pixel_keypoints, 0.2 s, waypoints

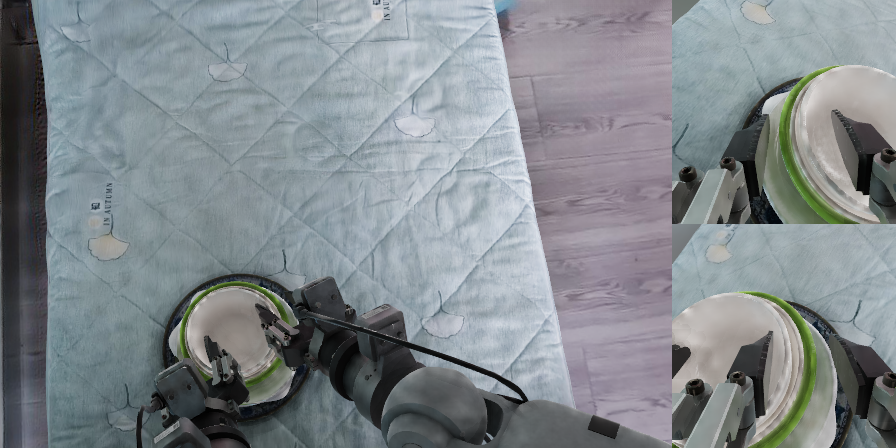R -69 91 1173, -52 -28 81, 83 -38 40, 39. L -160 145 1154, -24 -44 86, 83 -55 -5, 39. Camera 1208, 0 -35 -94

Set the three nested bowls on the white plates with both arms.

R517665463434623465483588467 L367801460377675463329723464
